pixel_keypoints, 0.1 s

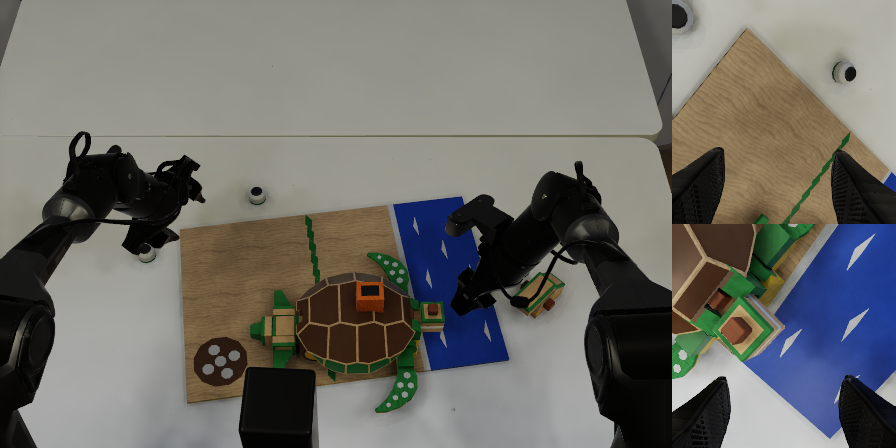R 186 95 1118, -37 55 75, 67 -39 62, 54. L -213 -13 1150, 24 18 95, 57 -82 1, 54. Camera 1082, 0 -58 -82

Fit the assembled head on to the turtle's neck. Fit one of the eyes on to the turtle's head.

R688530502624617505665590501 L328443519381444517340499519
